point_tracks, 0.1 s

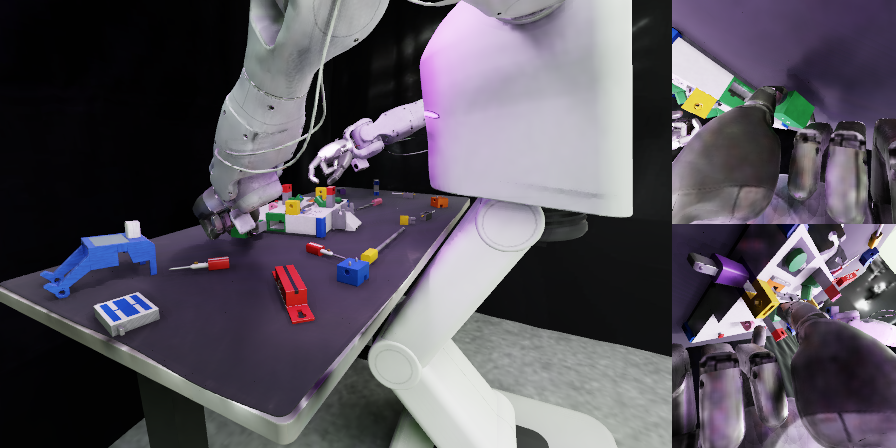R -37 -124 1009, -19 90 -40, 96 7 -29, 25, tips -38 -78 198, -35 -109 197, -18 -75 99, 1 -78 90, 19 -87 80. L -207 20 748, 11 73 67, -96 -9 25, 32, tips -44 76 197, -44 118 198, -17 75 101, 3 76 93, 21 82 84. Camera 243, 0 -97 -26
0: (331.1, 148.6, 1.057)
1: (316.0, 181.5, 1.016)
2: (330.7, 182.1, 1.003)
3: (-0.038, -0.078, 0.198)
4: (-0.035, -0.109, 0.197)
5: (-0.018, -0.075, 0.099)
6: (0.001, -0.078, 0.090)
7: (0.019, -0.087, 0.080)
10: (222.4, 188.9, 0.667)
11: (230.1, 231.9, 0.755)
12: (251.3, 234.3, 0.742)
13: (-0.044, 0.076, 0.197)
14: (-0.044, 0.118, 0.198)
15: (-0.017, 0.075, 0.101)
16: (0.003, 0.076, 0.093)
17: (0.021, 0.082, 0.084)

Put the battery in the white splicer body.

0: (331.2, 148.6, 1.057)
1: (315.7, 181.5, 1.016)
2: (330.9, 182.1, 1.003)
4: (-0.035, -0.109, 0.196)
10: (237.9, 195.0, 0.660)
11: (247.4, 236.8, 0.748)
12: (265.3, 238.6, 0.737)
